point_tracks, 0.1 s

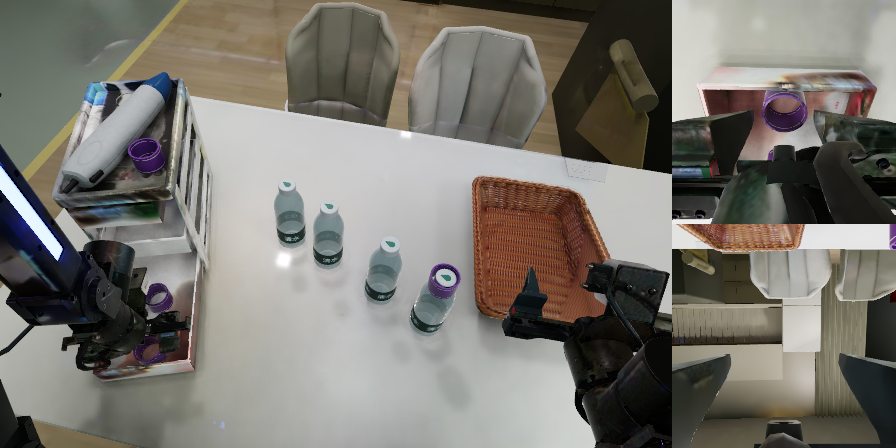R 275 70 488, 16 -61 78, -98 -16 7, 84. L -300 195 656, -5 48 88, -99 11 -11, 59. Camera 693, 3 -60 -80
0: (604.4, 374.4, 0.395)
1: (614.3, 291.2, 0.484)
2: (524.4, 276.0, 0.491)
10: (115.7, 327.0, 0.551)
11: (121.5, 349.9, 0.652)
12: (173.2, 342.8, 0.661)

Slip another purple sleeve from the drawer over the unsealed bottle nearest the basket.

10: (117.3, 330.6, 0.555)
11: (126.7, 352.6, 0.657)
12: (169.9, 346.6, 0.664)
